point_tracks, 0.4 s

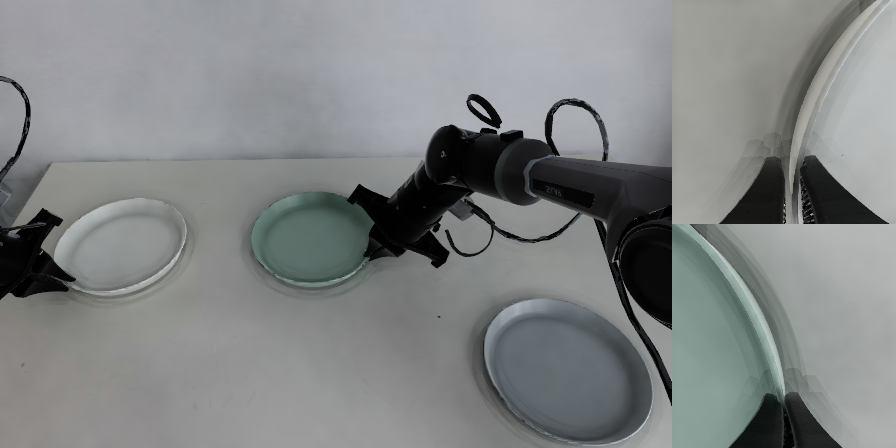R 50 36 667, -41 48 77, 80 60 5, 4. L -360 74 639, 30 37 88, 52 -84 17, 10. Camera 523, -1 -70 -71
0: (420.7, 206.1, 0.574)
1: (365.8, 245.3, 0.666)
2: (379.9, 255.8, 0.667)
10: (-25.7, 251.2, 0.533)
11: (68.7, 270.2, 0.641)
12: (54.4, 290.1, 0.636)

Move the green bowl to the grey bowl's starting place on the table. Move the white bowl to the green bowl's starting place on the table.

0: (425.8, 192.6, 0.558)
1: (370.2, 235.8, 0.651)
2: (382.1, 244.7, 0.652)
10: (-27.3, 249.4, 0.532)
11: (65.2, 272.4, 0.639)
12: (55.7, 285.4, 0.636)
